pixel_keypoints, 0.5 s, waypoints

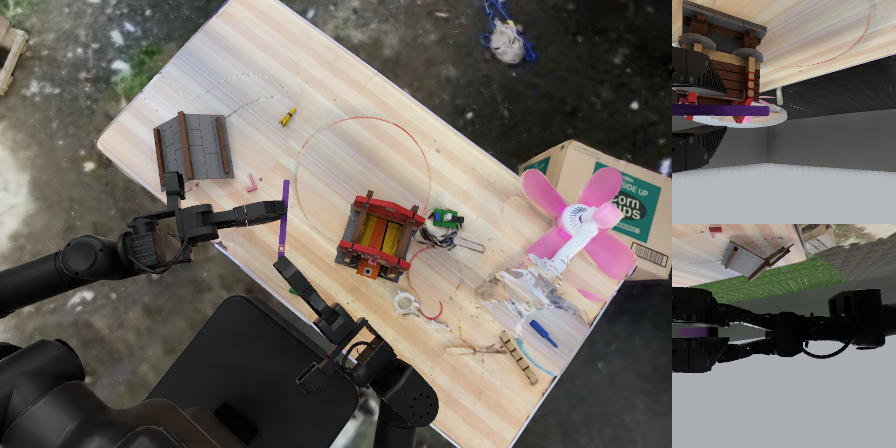R -101 78 764, -66 -75 2, 19 -19 -96, 11. L -112 -26 783, 96 -18 23, 20 -20 -96, 34. Camera 985, 0 -18 -98

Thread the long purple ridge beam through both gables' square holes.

R489632500447561493448560507 L354503486419481482419490490
